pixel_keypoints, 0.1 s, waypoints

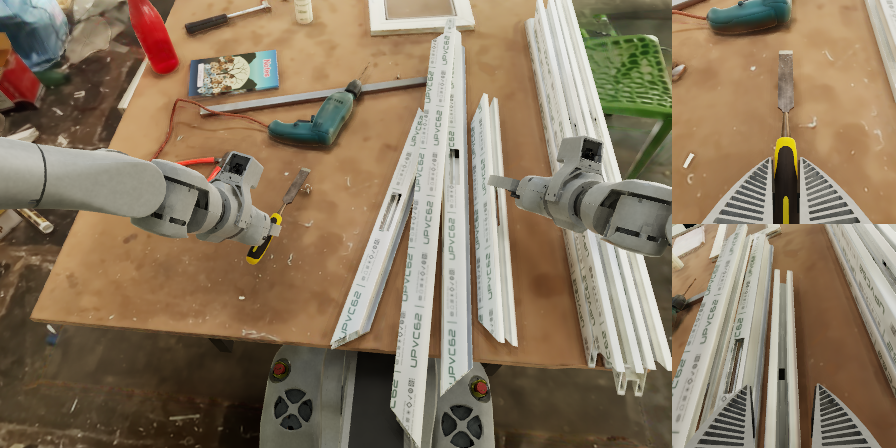R 333 -74 905, -13 -19 97, 96 23 17, 63. L -128 6 893, 22 12 97, 93 29 -24, 24. Camera 833, -6 -52 -85

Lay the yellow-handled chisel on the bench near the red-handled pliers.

R706454500651433500693450500 L396477511428493512419489506
